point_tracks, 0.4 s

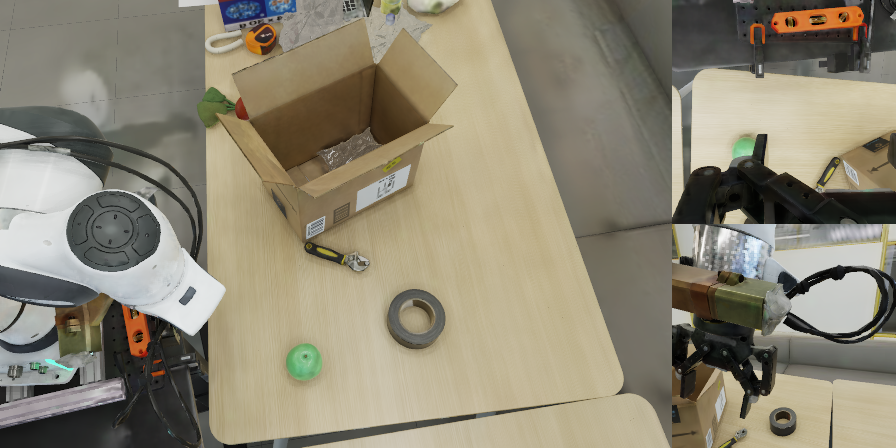R -240 102 764, -17 29 94, -21 -95 25, 84. Camera 1206, 1 -45 -89
0: (155.2, 279.5, 0.651)
1: (172.1, 332.0, 0.751)
2: (162.5, 260.3, 0.777)

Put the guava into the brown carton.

0: (194.0, 290.7, 0.702)
1: (204.3, 340.5, 0.800)
2: (194.7, 273.1, 0.829)
